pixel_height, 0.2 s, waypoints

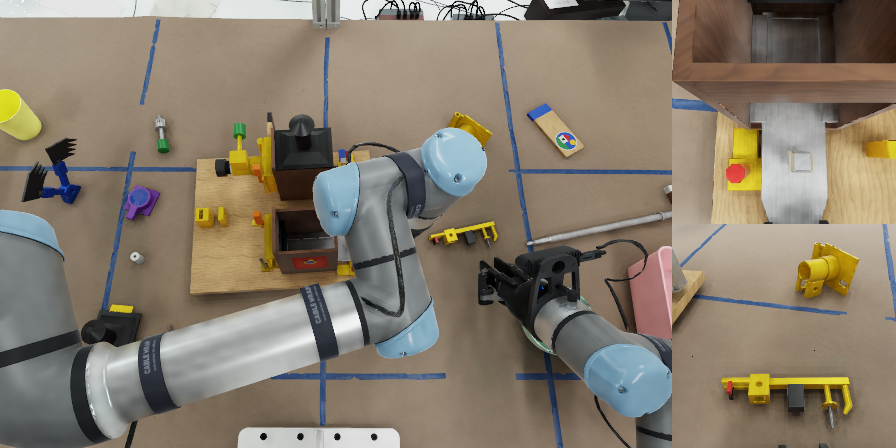R 281 741 195, -18 74 64, 97 4 22, 25. L 81 737 235, -18 98 -1, -7 -1 100, 34. Camera 796, 1 94 35, 100 -1 0

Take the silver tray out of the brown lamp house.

R492266055500500500501 L378242061500500500499
